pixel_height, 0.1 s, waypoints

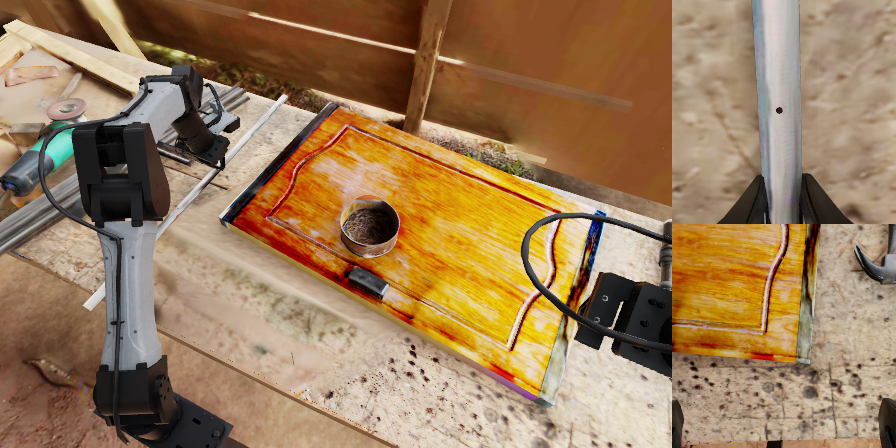R 302 388 134, 18 89 42, 90 3 -44, 98. L -278 677 638, 11 97 20, 88 0 -47, 17. Camera 691, 0 82 57, 100 0 0

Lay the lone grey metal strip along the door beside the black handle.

L214153048500500500483
